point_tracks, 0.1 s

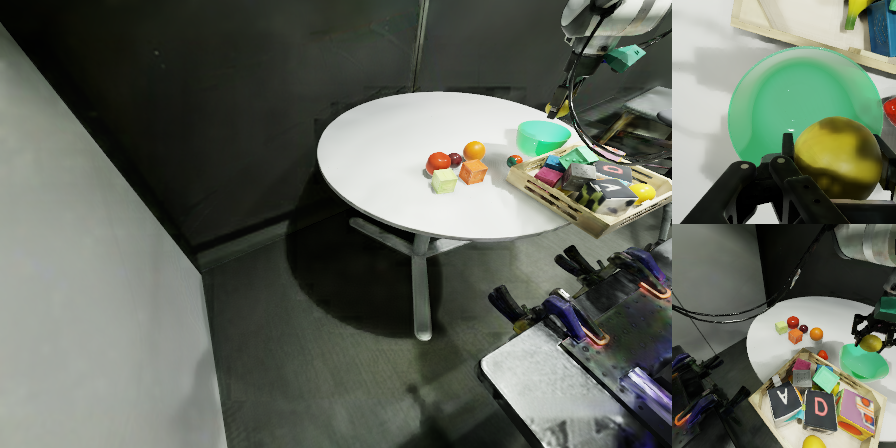R 683 -345 829, 6 68 73, -78 49 -39, 56. Camera 556, -7 -69 -72
0: (579.4, 70.2, 0.741)
1: (561.6, 108.8, 0.843)
2: (550.4, 116.9, 0.814)

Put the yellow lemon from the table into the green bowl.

0: (576.8, 71.3, 0.754)
1: (557.8, 111.6, 0.847)
2: (552.0, 115.2, 0.833)
